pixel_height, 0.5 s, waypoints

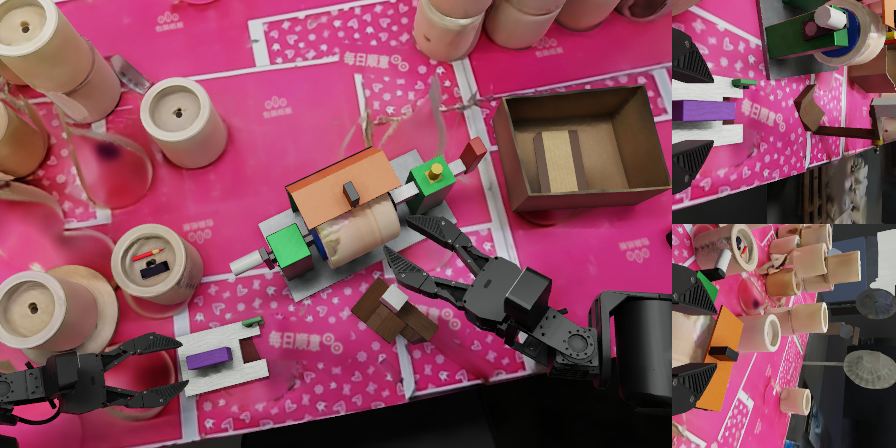R 91 740 167, -74 34 58, 62 2 78, 47. L -255 919 -1, 80 57 19, 24 -1 -97, 54. Camera 1021, 0 97 25, 100 0 0

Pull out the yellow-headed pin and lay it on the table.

R443187214511512508499 L178365102500500500501
